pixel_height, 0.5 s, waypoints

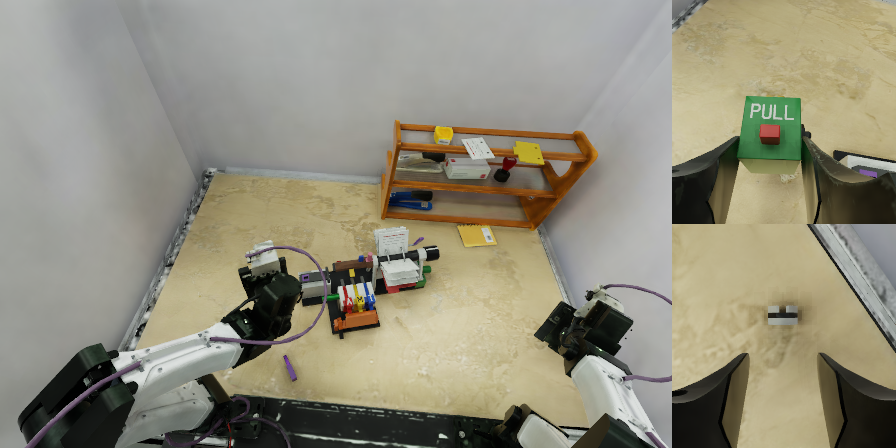R 535 761 262, 47 71 53, 76 0 -66, 55. L -161 691 391, -32 26 91, 94 0 33, 48. Camera 819, 1 79 62, 100 -2 0

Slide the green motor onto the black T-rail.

R557338058500500500500 L274270150500547501486
